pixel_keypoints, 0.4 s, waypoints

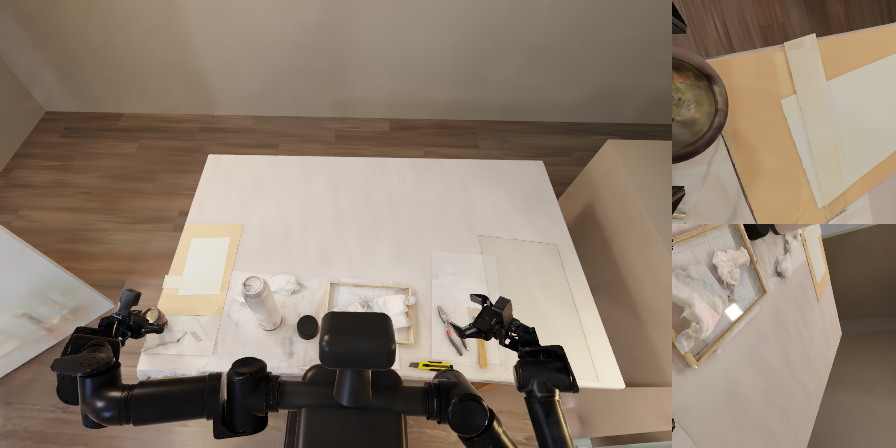R 365 257 1084, -67 -26 69, 67 -62 41, 107. L -629 330 1243, 23 3 97, 93 30 -22, 102. Camera 1270, -1 -55 -83

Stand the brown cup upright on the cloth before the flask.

R658653500 L294654500333649501308633499
